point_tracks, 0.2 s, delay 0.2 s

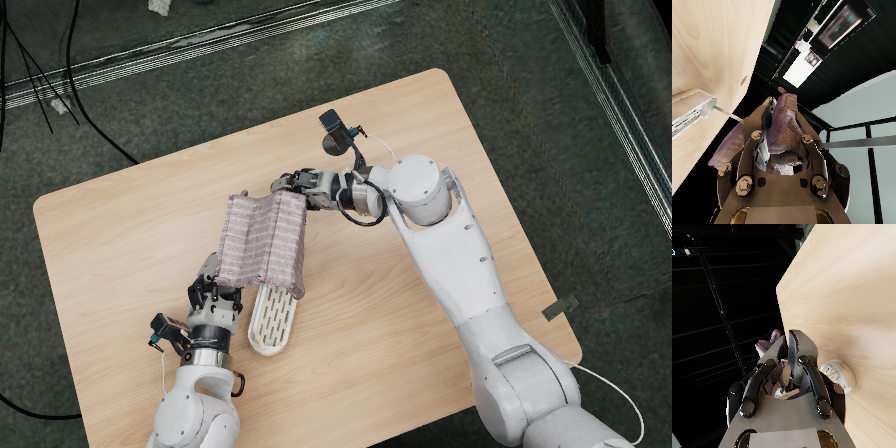R -97 -57 1124, -90 -6 42, 37 39 84, 3. L -176 57 1075, 4 -89 45, -58 -39 -71, 28. Camera 1156, 0 -34 -94
0: (343.4, 191.2, 1.073)
1: (272.0, 185.3, 1.115)
2: (278.3, 191.3, 1.134)
10: (211.0, 336.8, 1.021)
11: (209.7, 255.7, 1.058)
12: (231.6, 266.7, 1.092)

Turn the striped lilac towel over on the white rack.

0: (343.4, 191.1, 1.073)
1: (271.9, 185.1, 1.114)
2: (278.4, 191.4, 1.134)
10: (210.7, 337.0, 1.022)
11: (215.7, 259.2, 1.069)
12: (224.9, 263.9, 1.084)
